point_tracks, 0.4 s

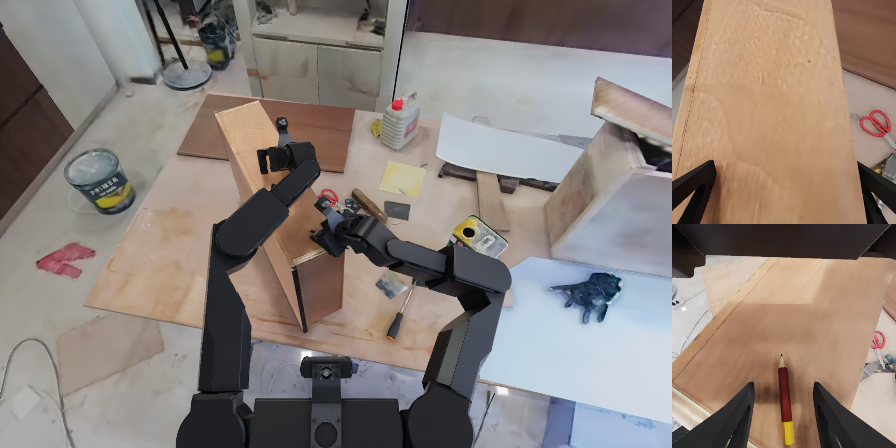R -41 20 971, -65 -2 76, 56 -68 47, 44. L -171 -184 1131, -46 -5 89, 87 -21 44, 99. Camera 1278, 1 -57 -82
0: (352.0, 233.5, 0.880)
1: (311.8, 240.8, 0.956)
2: (326.7, 223.1, 0.986)
10: (292.0, 156.3, 1.025)
11: (296.0, 157.9, 1.157)
12: (257.5, 163.6, 1.105)

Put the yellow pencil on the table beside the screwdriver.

0: (352.0, 236.2, 0.887)
1: (317.6, 237.6, 0.974)
2: (322.2, 232.1, 0.983)
10: (292.0, 156.3, 1.025)
11: (295.8, 157.9, 1.157)
12: (257.7, 163.5, 1.105)
